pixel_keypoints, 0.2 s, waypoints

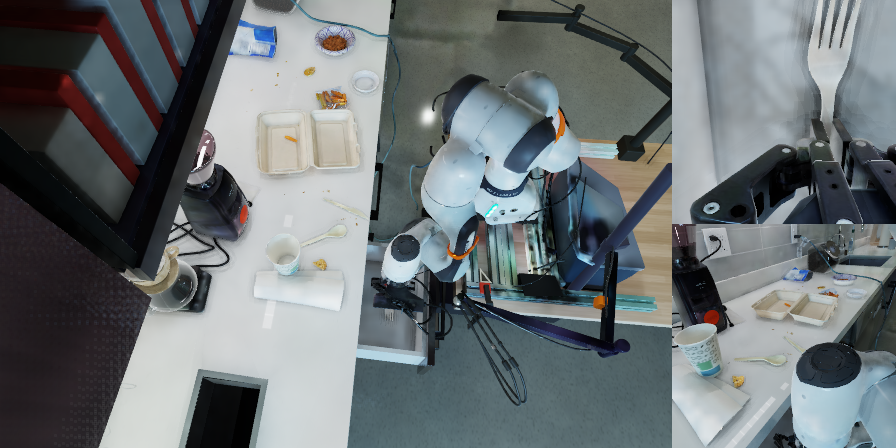R 169 212 1335, 1 45 89, -99 -10 6, 10. Camera 1114, -1 -45 -89

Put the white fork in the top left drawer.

R558583499557603499550602499
